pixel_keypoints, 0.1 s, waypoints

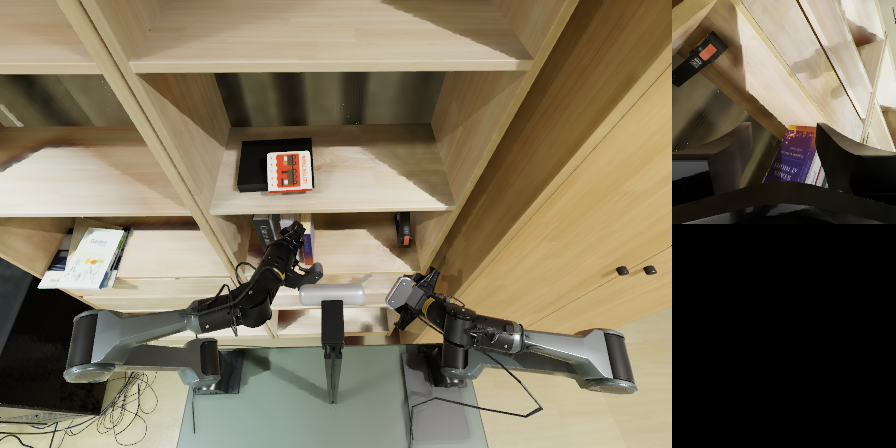R 170 166 807, -31 -14 94, -56 83 -7, 55. L -103 22 729, 19 -55 82, 57 -62 -55, 46. Camera 917, 1 -56 -83

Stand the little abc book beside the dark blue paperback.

R593623499574576499556616500 L425529429450454411449492435
